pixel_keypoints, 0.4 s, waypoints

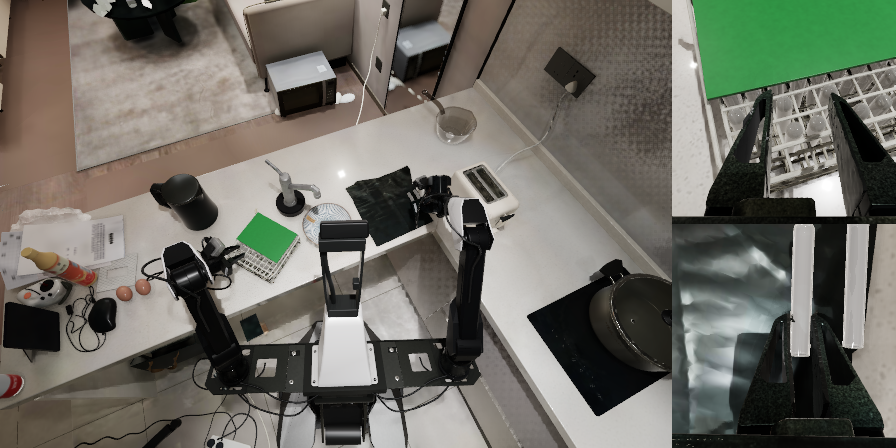R 308 -75 1192, -21 -8 97, 93 -31 17, 10. L -312 87 1012, 66 -36 66, 69 64 -35, 30. Camera 1042, 0 -46 -89

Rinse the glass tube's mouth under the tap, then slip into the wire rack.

R594463454574462456578459456 L379554466417533468405518475
